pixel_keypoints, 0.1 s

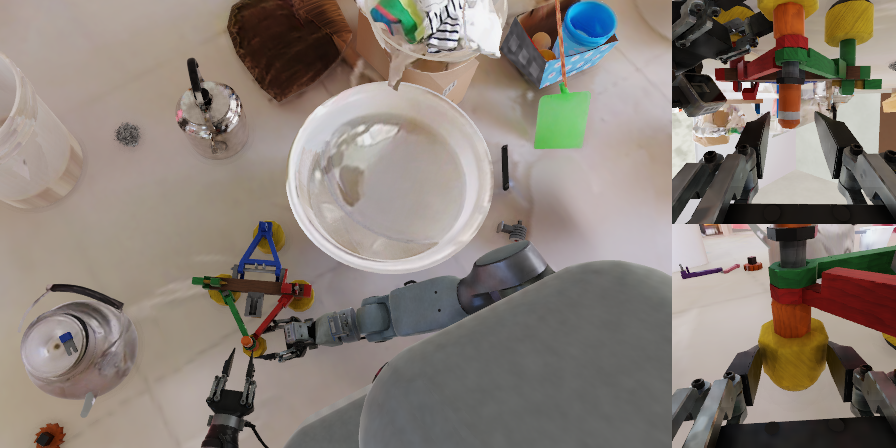R -187 284 1112, -95 25 21, -18 -93 31, 50. L -195 272 999, 12 -79 60, -99 -12 4, 37. Camera 1198, 0 -31 -95

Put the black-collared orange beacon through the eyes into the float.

R468666500421690506419672495 L392787495392696496422701496
